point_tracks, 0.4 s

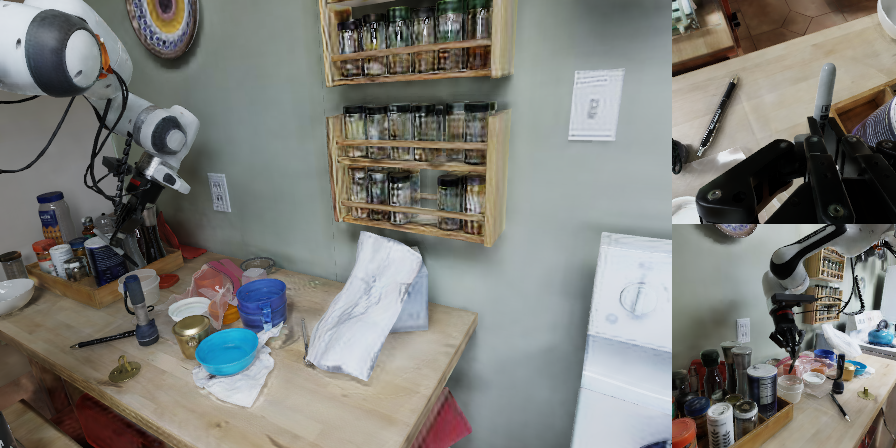R -518 40 1016, -46 88 -8, -58 -24 78, 11. Camera 517, -8 -94 -34
0: (141.1, 196.2, 1.025)
1: (116.7, 242.8, 1.004)
2: (114.3, 239.3, 1.028)

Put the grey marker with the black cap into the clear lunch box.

0: (147.9, 209.0, 1.041)
1: (124.0, 254.6, 1.024)
2: (122.4, 252.2, 1.039)
